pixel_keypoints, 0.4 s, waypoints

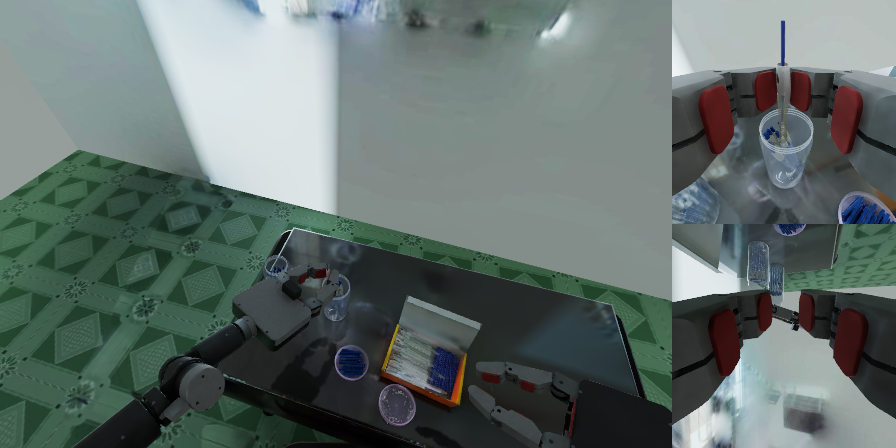R 267 301 609, -78 -13 61, -55 61 -57, 34. L -12 128 849, 63 -32 71, 74 51 -43, 13. Base. Camera 944, 1 -67 -74

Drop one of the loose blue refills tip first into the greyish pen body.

R714782500643719498636753503 L464604503499577505492568501 B500500500
